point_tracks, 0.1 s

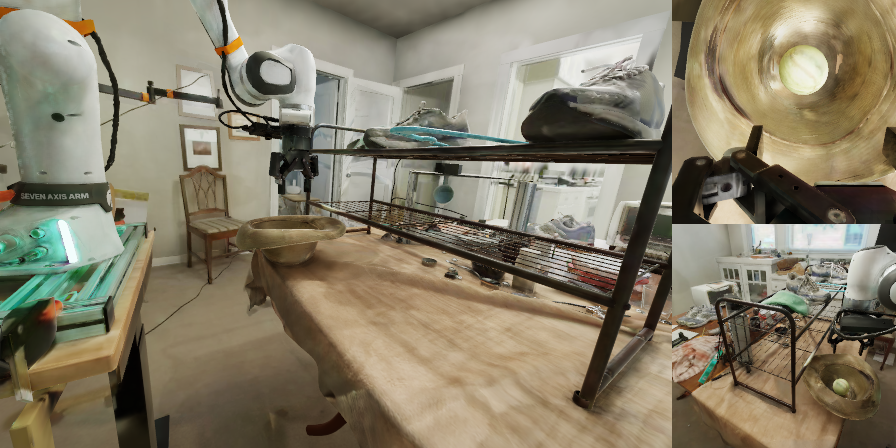R -110 -81 734, -5 97 22, 64 -14 76, 89. Camera 275, 5 -98 -21
0: (296.1, 147.6, 0.708)
1: (279.1, 195.0, 0.693)
2: (309.5, 192.9, 0.775)

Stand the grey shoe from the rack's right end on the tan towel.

0: (301.1, 136.2, 0.662)
1: (285.6, 187.4, 0.646)
2: (315.5, 184.9, 0.732)
